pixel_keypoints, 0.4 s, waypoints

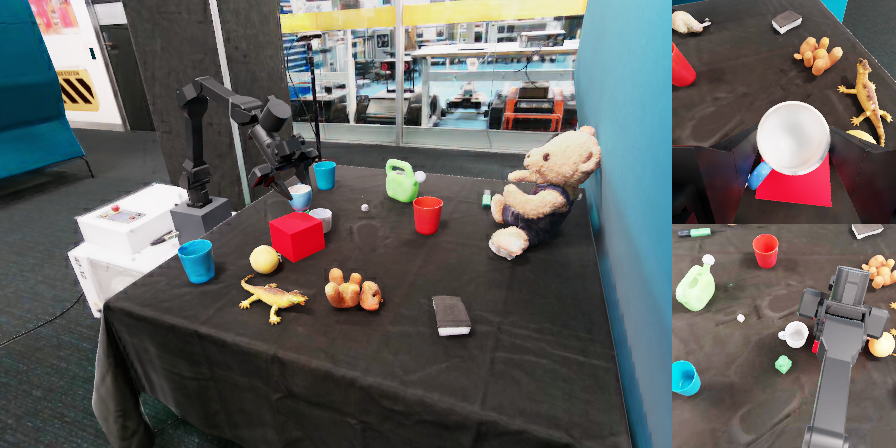R -89 -79 987, 53 84 -12, -71 37 -60, 56. Camera 536, -7 -89 -46

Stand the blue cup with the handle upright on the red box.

R431411516466462517446476520
